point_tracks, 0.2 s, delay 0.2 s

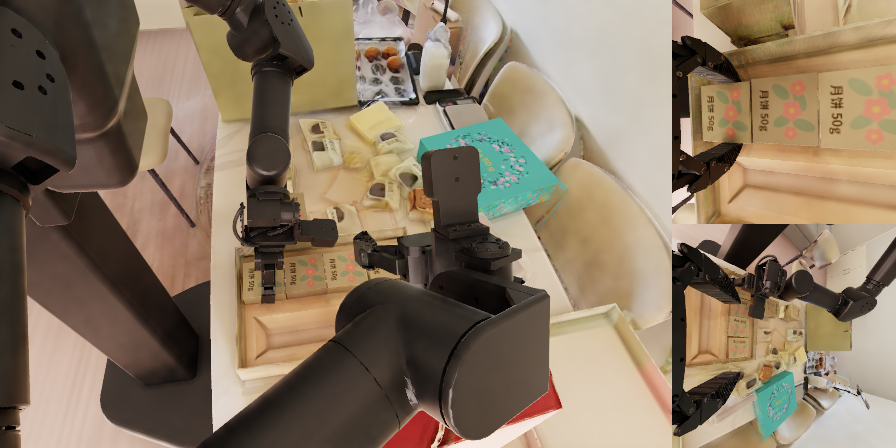R 93 11 593, -15 -22 96, 98 -14 13, 104. L -151 126 904, -16 61 78, 14 80 -59, 86. Camera 838, 0 -60 -80
0: (432.7, 256.2, 0.477)
1: (358.5, 238.2, 0.585)
2: (442.0, 225.5, 0.600)
10: (268.2, 251.2, 0.810)
11: (267.5, 303.8, 0.872)
12: (265.7, 261.1, 0.935)

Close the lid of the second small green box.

0: (432.6, 256.2, 0.477)
1: (358.7, 238.2, 0.585)
2: (441.7, 225.5, 0.600)
10: (268.7, 251.4, 0.811)
11: (267.9, 306.4, 0.870)
12: (266.1, 259.2, 0.939)
